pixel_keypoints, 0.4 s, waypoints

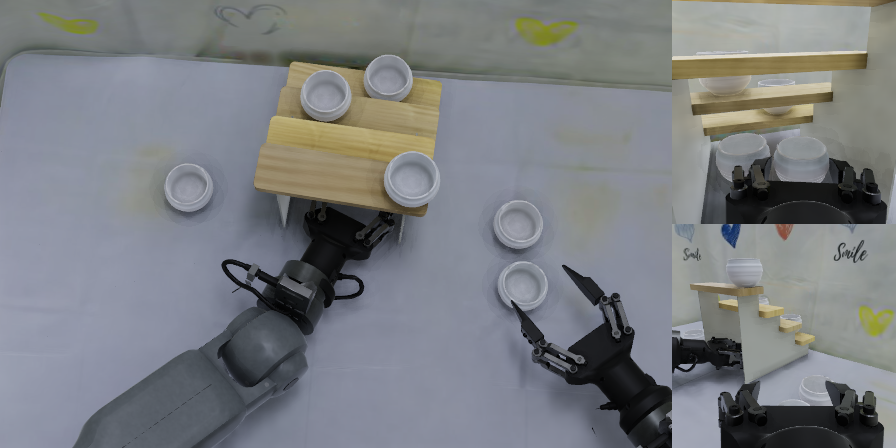R 241 76 1282, -55 -70 46, 82 -55 15, 76. L 48 -65 1393, 45 -77 45, 89 44 -12, 65. Camera 1355, 0 -26 -97

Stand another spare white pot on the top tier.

R772713500670632500738562500 L497530500563437501518405499
